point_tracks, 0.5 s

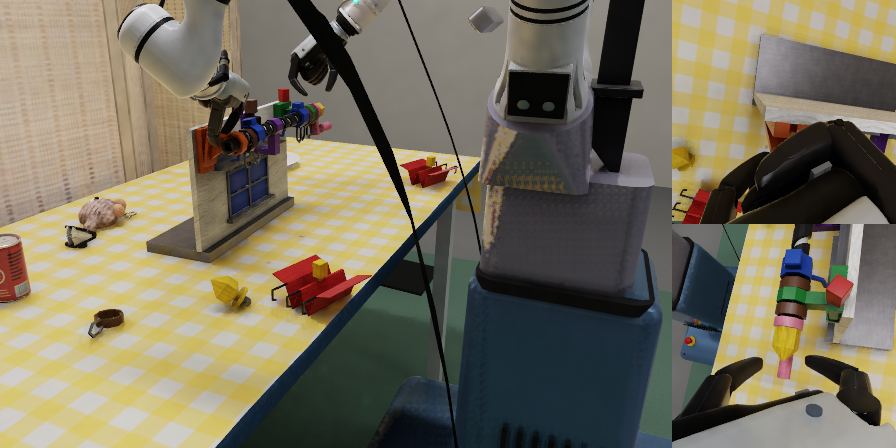R -39 -264 1155, 8 96 -26, -95 15 29, 37, tips -7 71 134, -6 129 141, -14 89 85, -32 88 81, -51 93 79. L -175 -126 877, -9 82 56, 22 -54 81, 19, tips 13 74 132, 15 117 139, 20 86 84, 37 87 77, 55 94 72. Camera 391, 0 -93 -35
0: (312.5, 37.3, 1.185)
1: (330.1, 87.7, 1.146)
2: (303.0, 93.9, 1.163)
3: (-0.007, 0.071, 0.134)
4: (-0.006, 0.129, 0.141)
5: (-0.014, 0.089, 0.085)
6: (-0.032, 0.088, 0.081)
7: (-0.051, 0.093, 0.079)
10: (217.0, 61.9, 0.809)
11: (224.3, 134.6, 0.893)
12: (214.3, 145.4, 0.861)
13: (0.013, 0.074, 0.132)
14: (0.015, 0.117, 0.139)
15: (0.020, 0.086, 0.084)
16: (0.037, 0.087, 0.077)
17: (0.055, 0.094, 0.072)

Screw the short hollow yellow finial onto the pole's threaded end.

0: (312.5, 37.4, 1.185)
1: (331.4, 87.5, 1.146)
2: (301.8, 94.3, 1.163)
10: (210.2, 69.7, 0.810)
11: (213.3, 145.6, 0.882)
12: (208.2, 150.9, 0.865)
13: (0.013, 0.076, 0.132)
14: (0.015, 0.115, 0.138)
17: (0.056, 0.094, 0.073)
